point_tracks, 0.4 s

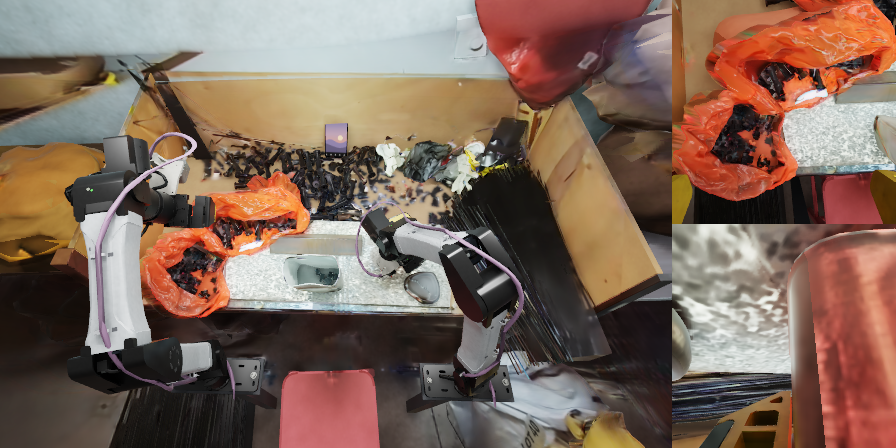R 227 77 992, 54 10 84, -47 -79 39, 2. L -319 -23 745, 4 8 100, 100 3 -4, 94. Camera 936, -1 -52 -85
0: (401.1, 249.8, 0.892)
1: (419.8, 254.8, 0.988)
2: (415.4, 248.3, 0.996)
10: (151.3, 205.8, 0.625)
11: (210.2, 214.0, 0.742)
12: (156.5, 212.4, 0.747)

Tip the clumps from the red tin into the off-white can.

0: (402.4, 253.3, 0.894)
1: (423.0, 258.9, 0.986)
2: (418.8, 253.2, 0.995)
